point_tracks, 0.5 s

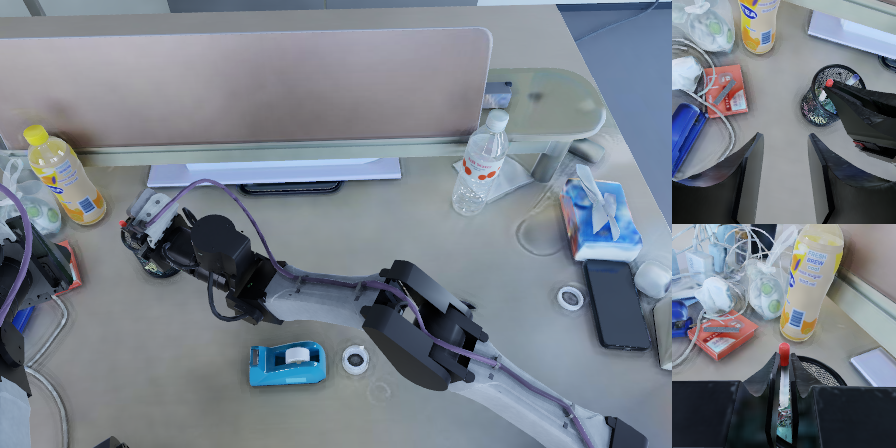R -320 6 768, -90 -42 14, 44 -82 36, 7. L -375 42 642, -19 -50 84, 95 -31 3, 36. Camera 762, 0 -57 -82
0: (196.2, 260.7, 0.751)
1: (124.7, 234.8, 0.763)
2: (135.0, 220.4, 0.773)
10: (12.7, 318.1, 0.541)
11: (67.4, 250.0, 0.643)
12: (25.7, 263.3, 0.642)

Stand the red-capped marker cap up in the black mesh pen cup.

0: (197.9, 261.8, 0.754)
1: (128.8, 233.8, 0.769)
2: (136.4, 223.3, 0.777)
10: (12.8, 318.0, 0.541)
11: (67.3, 249.9, 0.643)
12: (25.9, 263.1, 0.642)
